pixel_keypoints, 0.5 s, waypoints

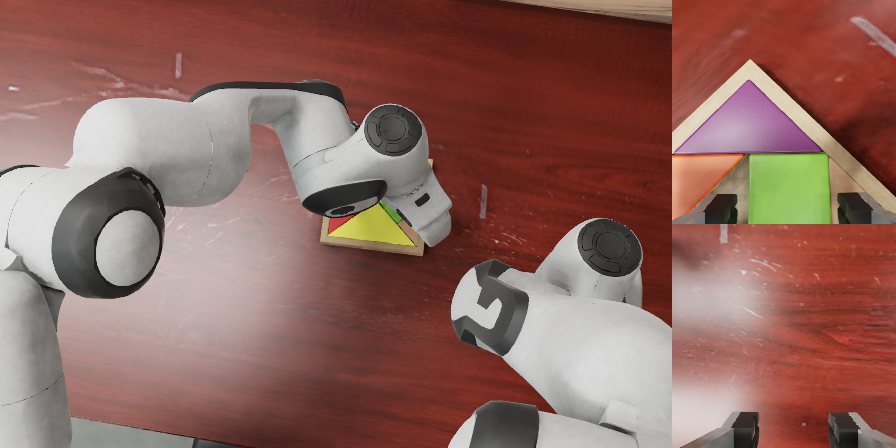R 289 118 1151, 0 33 94, 99 10 -4, 39. L 95 -39 1280, 10 27 96, 60 75 -27, 55. Camera 1226, 0 -33 -94

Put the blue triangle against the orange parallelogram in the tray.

R731594500685624500732631500 L429350490443437487434368492
